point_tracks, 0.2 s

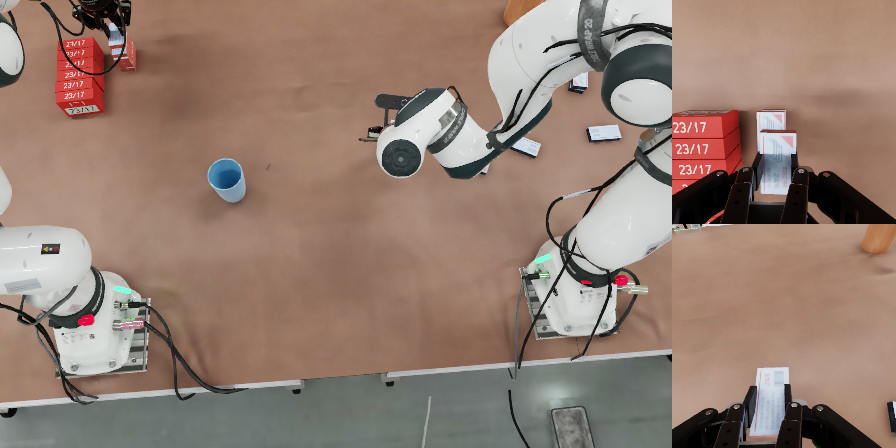R 146 -220 1256, 9 -31 95, 99 12 -5, 32. L -547 -474 1313, 1 34 94, 99 -11 3, 32. Camera 1184, -1 -34 -94
0: (398.3, 139.8, 1.143)
1: (386.3, 130.4, 1.258)
2: (408.2, 132.8, 1.255)
10: (94.9, -3.1, 1.200)
11: (126.5, 32.0, 1.314)
12: (105.4, 34.1, 1.312)

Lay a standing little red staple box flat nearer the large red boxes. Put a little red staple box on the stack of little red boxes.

0: (378.3, 150.2, 1.172)
1: (376.0, 136.1, 1.282)
2: (384.3, 137.1, 1.280)
10: (91.9, -2.7, 1.211)
11: (117.4, 32.7, 1.324)
12: (109.3, 33.5, 1.324)
